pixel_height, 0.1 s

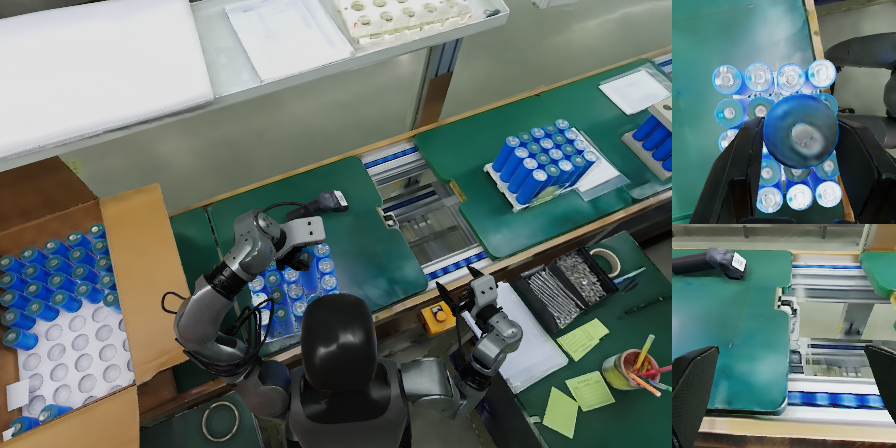R 271 903 345, -43 28 86, 90 3 44, 82. L -70 762 334, 45 89 6, 17 -2 -99, 38. Camera 1059, -1 88 48, 100 1 0

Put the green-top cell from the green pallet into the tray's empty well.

R455277156 L308260300501505499483
